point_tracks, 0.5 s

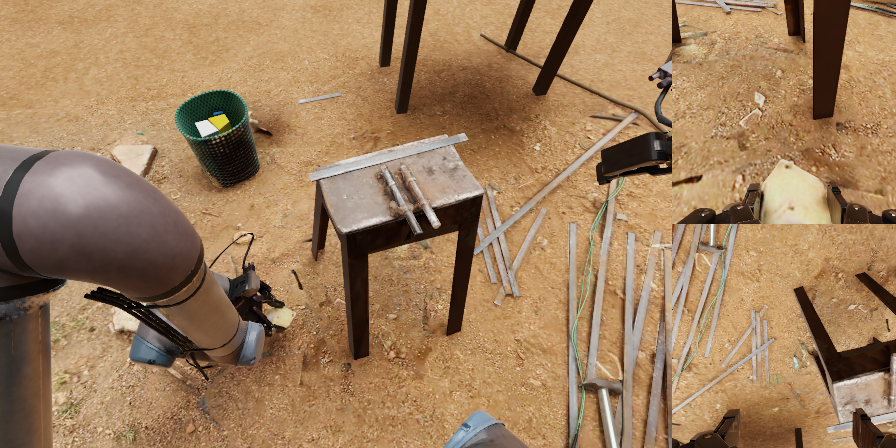R 347 -58 459, -2 12 99, -100 1 -3, 88. L -131 216 921, 62 43 66, 11 79 -61, 56. Camera 961, 0 -58 -81
0: (746.4, 139.0, 0.340)
1: (683.0, 173.1, 0.461)
2: (591.4, 173.9, 0.458)
10: (238.6, 302.0, 0.842)
11: (279.5, 333.3, 0.898)
12: (278.9, 302.6, 0.944)

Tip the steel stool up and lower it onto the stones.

10: (255.3, 244.0, 0.984)
11: (290.9, 263.1, 1.058)
12: (288.7, 251.7, 1.079)
